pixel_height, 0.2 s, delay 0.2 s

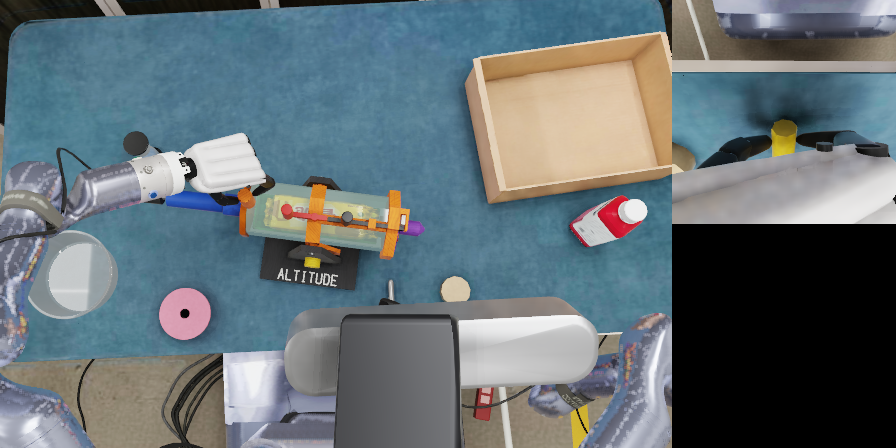R 107 1110 16, -3 96 26, -100 -2 -6, 20, tips -30 83 144, -33 118 144, -39 82 102, -49 85 83, -67 89 77. L -144 899 199, 20 87 -45, 92 0 40, 22, tips 38 82 140, 43 120 138, 48 81 97, 58 84 76, 74 85 68. Camera 1124, 0 99 17, 100 0 0

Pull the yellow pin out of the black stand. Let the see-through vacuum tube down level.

R393317011499500499480t500500500 L248201224499501499488t500500500i500500500
